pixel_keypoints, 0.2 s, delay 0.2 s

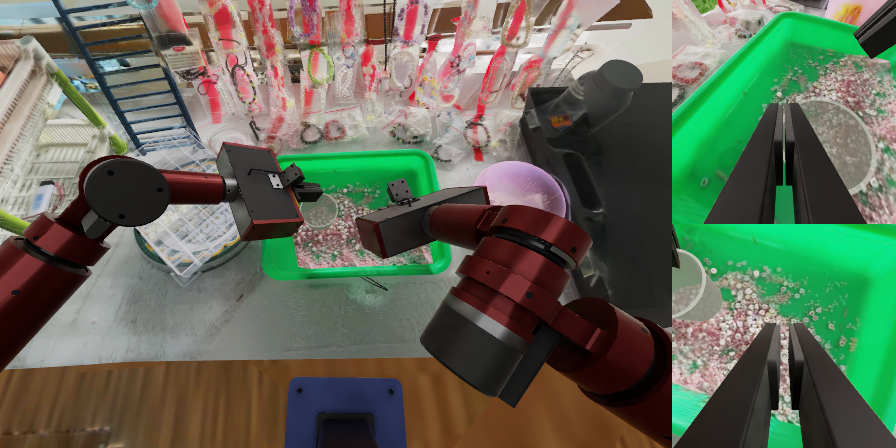R 90 -16 464, -19 -9 98, 94 -31 15, 5. L -43 -56 492, 73 -5 69, 41 83 -38, 1. Camera 479, 0 -41 -91

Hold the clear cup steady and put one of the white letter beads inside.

R535516497490479459500470462 L413450500477458502474448498
